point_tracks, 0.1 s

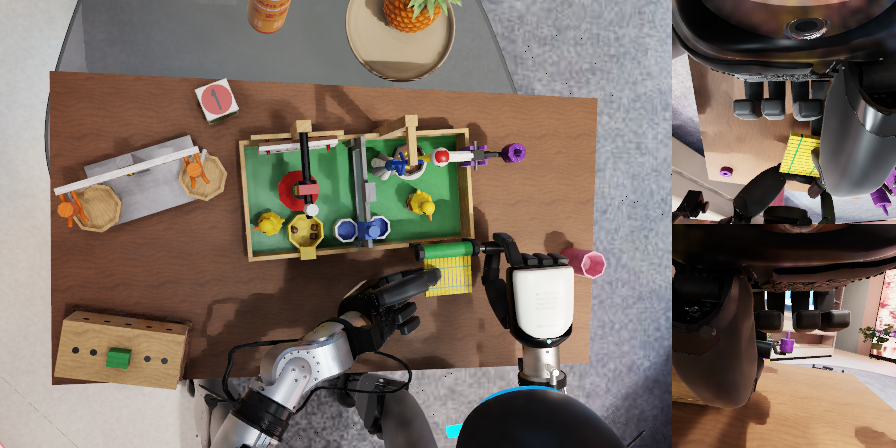R 234 28 862, -14 -73 67, -7 68 73, 10, tips -29 -87 199, -27 -112 212, -11 -72 124, 12 -75 124, 33 -86 130. L 143 67 833, 88 -44 18, -21 -2 98, 4, tips 3 91 194, 4 112 201, 10 76 122, 32 81 120, 54 87 122. Camera 1016, 18 4 -98
0: (522.1, 310.1, 0.782)
1: (496.2, 236.3, 0.851)
2: (490.7, 249.5, 0.873)
3: (-0.029, -0.087, 0.199)
4: (-0.027, -0.112, 0.212)
5: (-0.011, -0.072, 0.124)
6: (0.012, -0.075, 0.124)
7: (0.033, -0.086, 0.130)
10: (362.6, 309.2, 0.811)
11: (432.3, 269.8, 0.845)
12: (438.5, 271.4, 0.821)
13: (0.003, 0.091, 0.194)
14: (0.004, 0.112, 0.201)
15: (0.010, 0.076, 0.122)
16: (0.032, 0.081, 0.120)
17: (0.054, 0.087, 0.122)

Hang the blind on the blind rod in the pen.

0: (516.8, 311.2, 0.778)
1: (488.3, 239.3, 0.849)
2: (484.7, 248.1, 0.864)
10: (362.5, 309.2, 0.811)
11: (432.7, 269.9, 0.843)
12: (438.0, 271.3, 0.823)
